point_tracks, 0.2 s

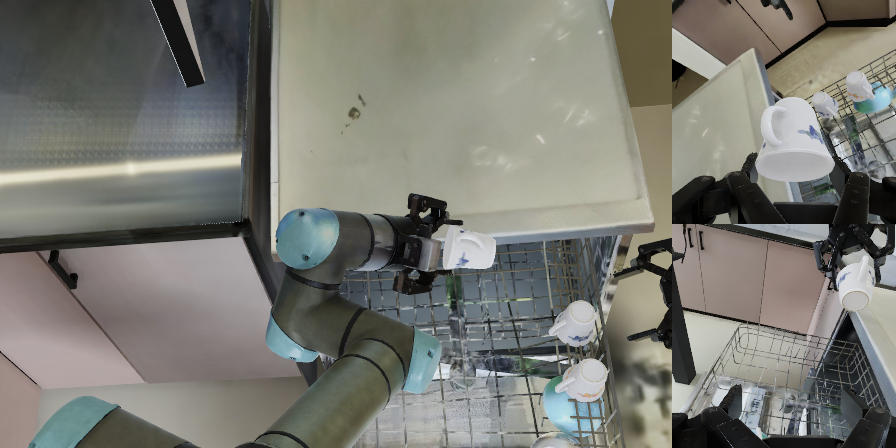R 410 119 1382, -76 34 56, -15 -92 35, 87. L 165 33 1420, 67 5 74, -16 98 8, 68. Camera 713, -12 -49 -87
0: (705.8, 282.0, 1.315)
1: (633.7, 344.0, 1.363)
2: (614.4, 272.0, 1.401)
10: (397.2, 243.4, 1.331)
11: (443.4, 275.8, 1.423)
12: (453.8, 216.9, 1.416)

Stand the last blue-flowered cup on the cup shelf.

0: (711.3, 262.2, 1.256)
1: (637.0, 328.4, 1.306)
2: (614.2, 253.1, 1.339)
10: (419.6, 282.9, 1.343)
11: (488.7, 292.7, 1.403)
12: (486.7, 259.9, 1.403)
